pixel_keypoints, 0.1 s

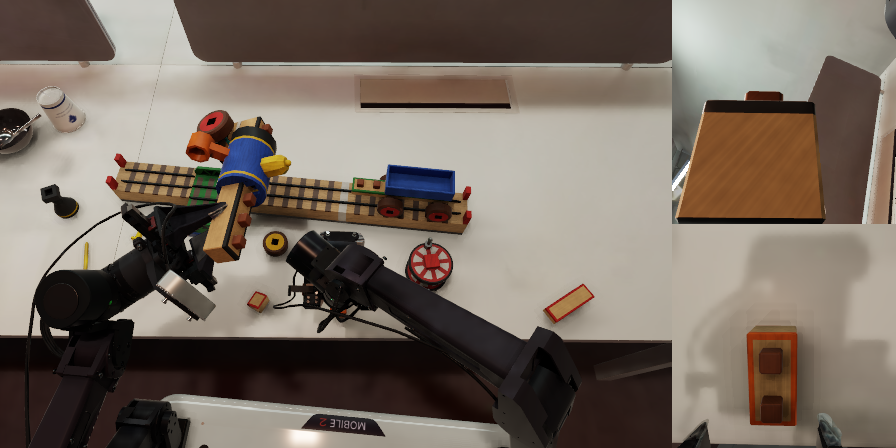R 5 128 823, -5 23 97, 100 3 4, 48. L -139 -8 567, 84 -54 1, 36 57 74, 31. Camera 878, 0 -44 -90

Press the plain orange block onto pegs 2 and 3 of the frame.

R503604505482608507522607504 L309568500394498480385483521
